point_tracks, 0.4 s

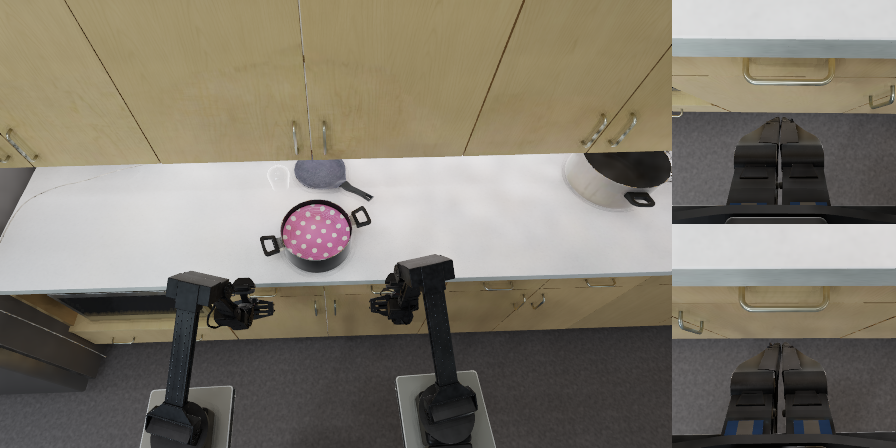R 181 254 1281, -1 -7 100, 100 -5 1, 0. L -274 268 1277, -2 -7 100, 100 -4 2, 0. Camera 1179, -1 -54 -84
0: (395.4, 309.4, 1.162)
1: (386.5, 298.9, 1.281)
2: (392.4, 298.6, 1.282)
10: (247.6, 314.2, 1.157)
11: (258.0, 303.2, 1.277)
12: (252.1, 303.5, 1.277)

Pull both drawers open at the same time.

0: (395.2, 308.3, 1.159)
1: (386.2, 297.4, 1.278)
2: (392.1, 297.1, 1.278)
10: (247.4, 312.9, 1.154)
11: (258.1, 301.3, 1.274)
12: (252.1, 301.5, 1.273)
